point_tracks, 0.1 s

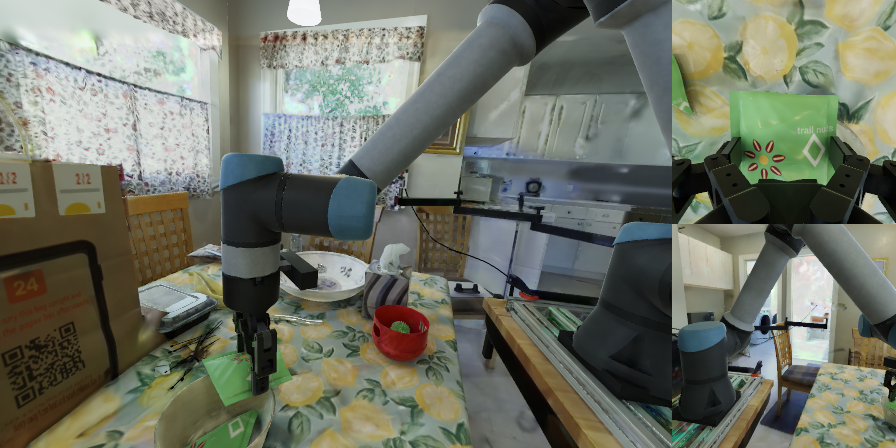R -124 210 399, -7 98 21, 53 22 -82, 76. Camera 395, 7 -98 -21
0: (252.0, 291.1, 0.373)
1: (243.9, 347.1, 0.438)
2: (261.5, 389.6, 0.360)

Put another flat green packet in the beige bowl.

0: (220.9, 309.6, 0.333)
1: (220.2, 370.2, 0.395)
2: (227.4, 418.4, 0.322)
